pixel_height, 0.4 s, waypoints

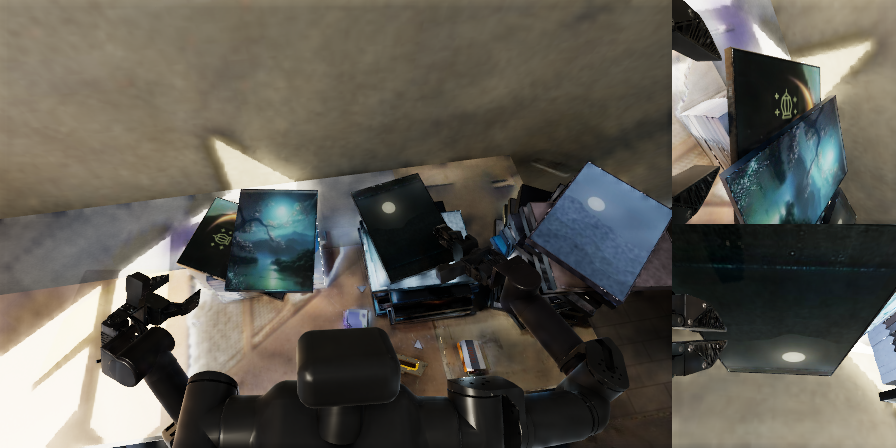R 340 1091 579, -35 52 78, -21 -85 48, 9. L -419 1054 386, 34 60 72, 91 -1 -41, 103. Camera 1349, 1 88 48, 100 -1 0

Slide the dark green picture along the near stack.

R458220245500503499491
